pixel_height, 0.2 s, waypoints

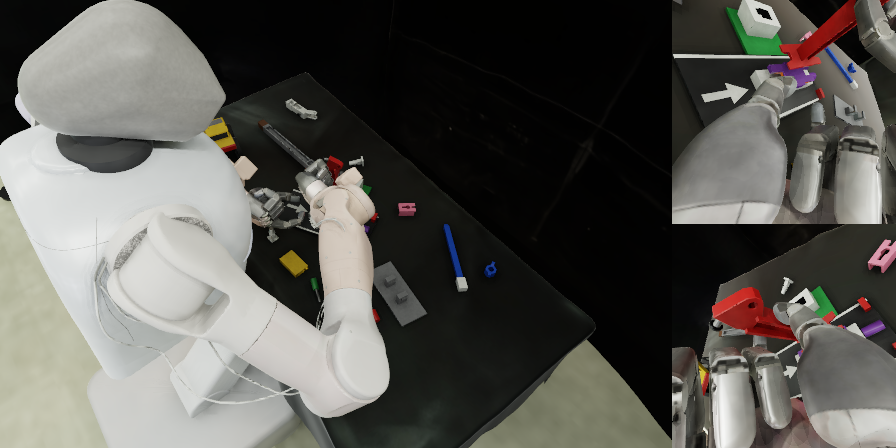R -10 780 753, 37 19 91, 93 -9 -36, 20, tips -43 -82 197, -41 -110 196, -22 -78 97, -3 -80 91, 16 -85 80. L -99 860 722, 94 10 31, 30 8 -95, 32, tips -45 76 196, -43 117 196, -25 78 97, -3 80 93, 15 86 83. Camera 950, -1 79 61, 100 1 0

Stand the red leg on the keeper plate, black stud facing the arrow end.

R335177167498502510484t500500500i500500500 L299206090500500500502i500500500
